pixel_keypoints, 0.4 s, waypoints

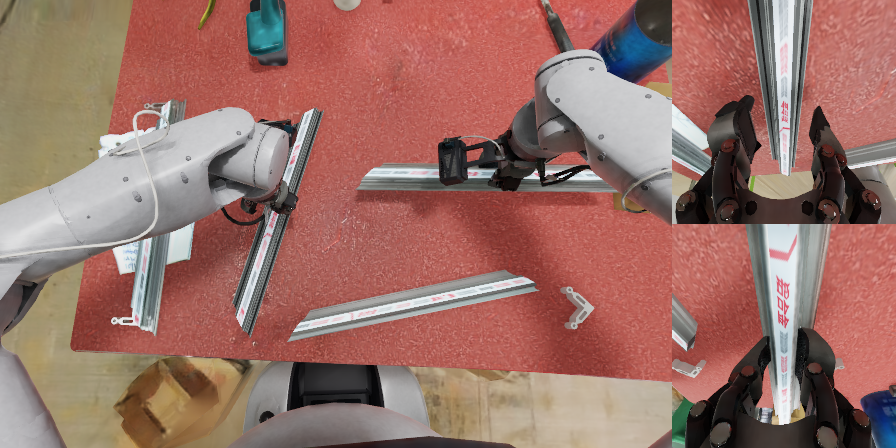R 283 -88 696, 1 23 97, 2 -97 23, 25. L -116 -35 718, 0 22 98, 96 26 -6, 51. Camera 753, 0 -22 -97

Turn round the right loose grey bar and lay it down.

R692386500663439503656416497 L427441500458481500418465500
